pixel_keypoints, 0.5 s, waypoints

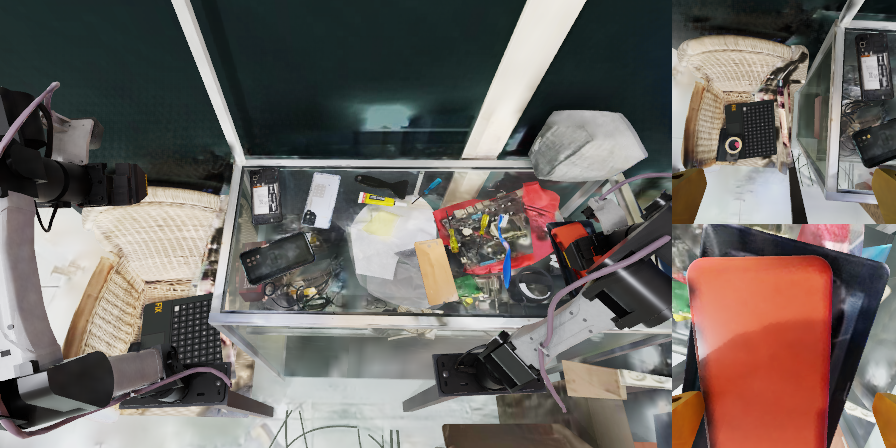R 560 57 889, -4 22 97, 96 -27 10, 94. L -375 -59 663, 0 -2 100, 100 -6 0, 94. Camera 865, -1 -46 -89

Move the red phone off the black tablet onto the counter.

R789534515725559510769538514 L220437500
